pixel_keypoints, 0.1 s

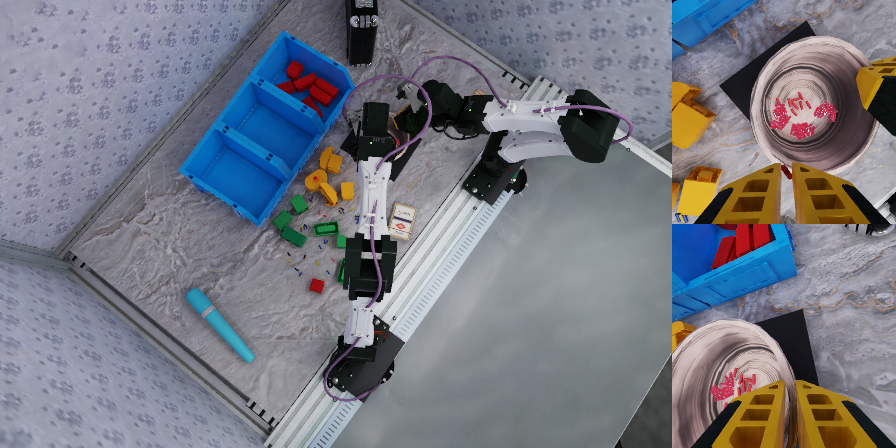R 163 -279 1306, -65 -12 75, 63 -64 44, 6. L 91 -187 1238, 7 -17 98, 92 -38 -12, 7. Camera 1290, 1 -20 -98

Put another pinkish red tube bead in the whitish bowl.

R597339500559345501563339499 L541371530544367527537374527
